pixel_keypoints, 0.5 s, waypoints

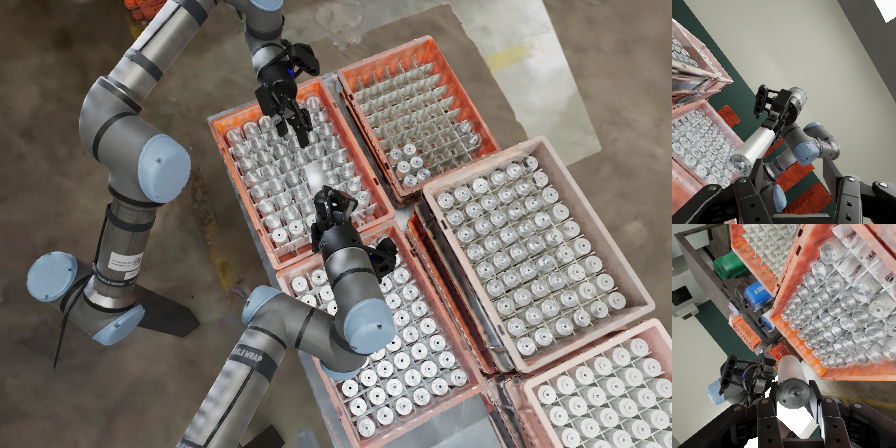R -23 -50 911, -25 -68 69, -47 71 53, 35. L -83 -171 932, 28 86 -42, -59 -19 -79, 63. Camera 1265, 0 -30 -95

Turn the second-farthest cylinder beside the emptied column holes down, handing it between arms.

R508489517499451557494464531 L440284519440337522465359518
